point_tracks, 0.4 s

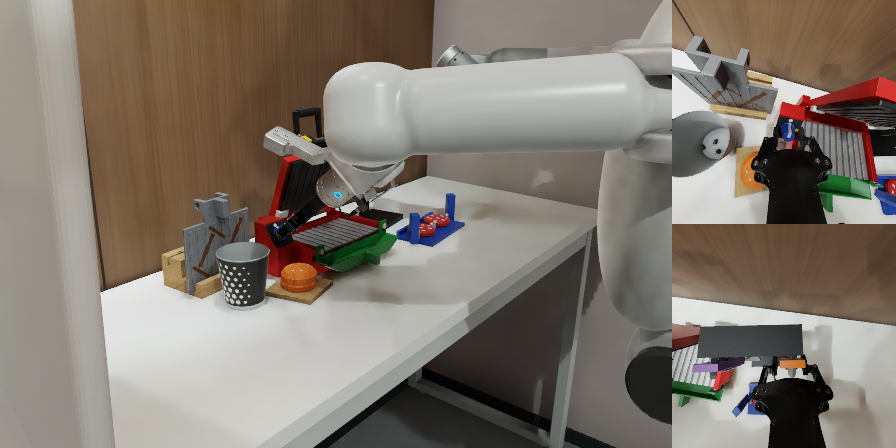R 124 -137 1431, -50 67 55, 52 -28 81, 41. L -88 9 1149, -57 45 69, 50 -47 73, 36. Camera 467, 0 -95 -32
0: (423.1, 120.9, 1.365)
1: (385.9, 164.8, 1.407)
2: (398.3, 159.2, 1.456)
10: (324.3, 196.9, 1.067)
11: (295.0, 221.6, 1.170)
12: (277.6, 236.7, 1.129)

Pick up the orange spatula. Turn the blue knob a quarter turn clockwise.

0: (422.9, 120.9, 1.364)
1: (389.9, 163.0, 1.422)
2: (393.9, 161.1, 1.438)
10: (324.2, 197.1, 1.067)
11: (289.3, 226.6, 1.156)
12: (283.1, 232.0, 1.142)
